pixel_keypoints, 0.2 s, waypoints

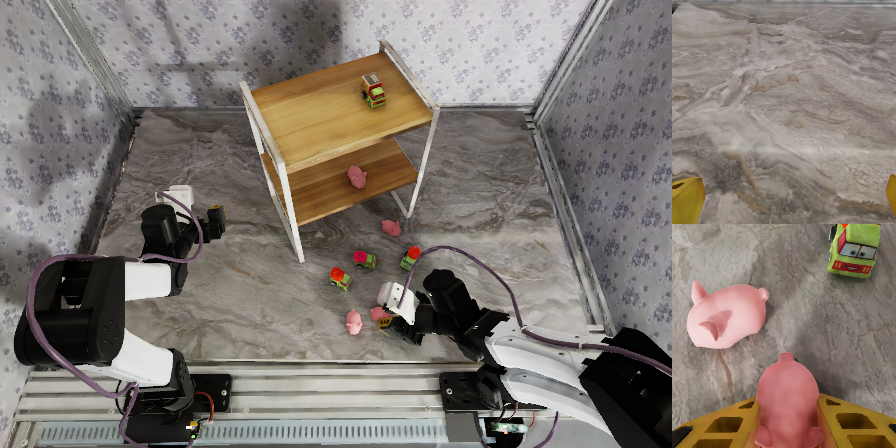R 102 194 854, -72 10 69, 34 -81 47, 21. L -324 -30 925, -3 -54 84, 100 -5 0, 93. Camera 852, -1 -50 -86

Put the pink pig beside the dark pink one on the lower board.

R598641500546648501551625498 L344526500
